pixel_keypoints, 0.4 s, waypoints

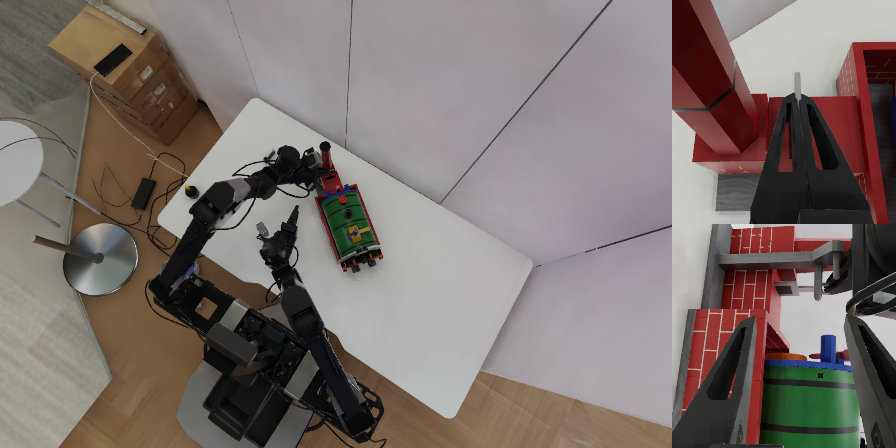R -129 -38 1270, 27 -89 37, 11 -36 -93, 47. L -30 -172 1285, 82 -15 55, 33 91 -24, 3. Camera 1323, 0 -26 -97

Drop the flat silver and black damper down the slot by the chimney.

R449532500460489504461475497 L459426500493430499489414502
